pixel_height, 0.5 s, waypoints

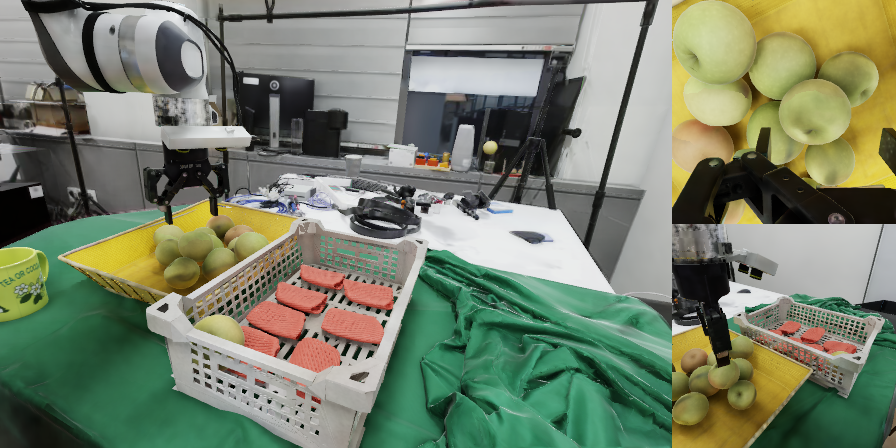R -263 217 594, 0 100 0, -72 0 -70, 81. Camera 357, 2 34 94, 100 -5 0

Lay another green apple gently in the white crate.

R194239097500500500501
